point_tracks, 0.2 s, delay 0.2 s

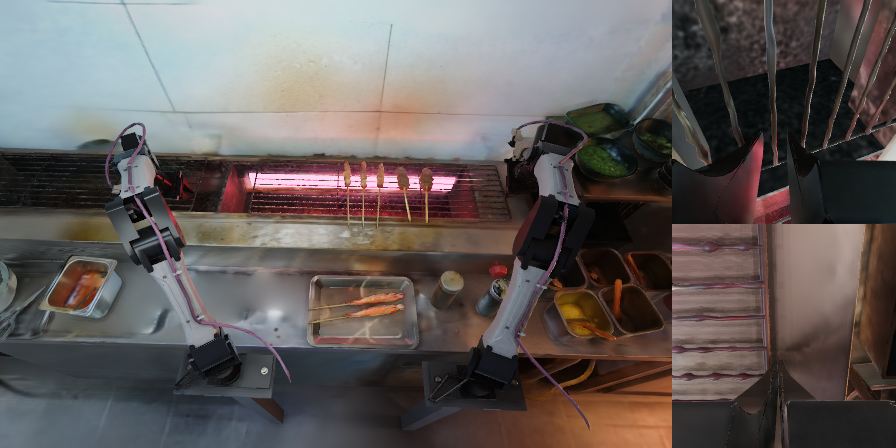R 505 -92 1053, 4 8 100, 100 1 -4, 0. L -439 -86 1060, -3 20 98, 2 -98 20, 18. Camera 1063, 0 -56 -83
0: (528.8, 184.8, 0.933)
1: (505.0, 192.7, 1.053)
2: (511.9, 192.8, 1.052)
10: (169.7, 181.7, 0.942)
11: (187.7, 188.5, 1.063)
12: (186.4, 200.9, 1.056)

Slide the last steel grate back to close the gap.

0: (510.3, 183.8, 0.932)
1: (487.9, 192.0, 1.052)
2: (494.8, 192.2, 1.051)
10: (185.6, 180.0, 0.935)
11: (203.8, 187.7, 1.056)
12: (202.3, 200.3, 1.047)
